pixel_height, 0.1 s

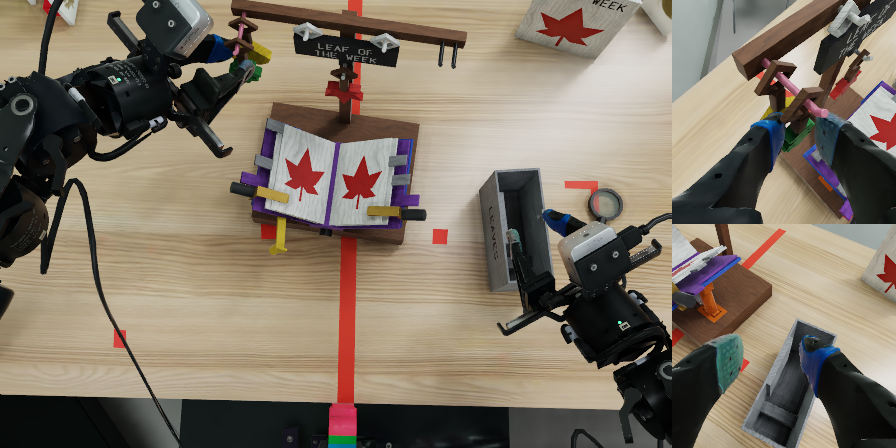R 196 648 141, -39 44 81, 88 -7 47, 34. L -93 577 287, 66 52 54, 64 0 -77, 20. Camera 822, 0 98 22, 100 0 0

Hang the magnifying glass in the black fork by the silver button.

R543225164499480481501 L227063246500500500501
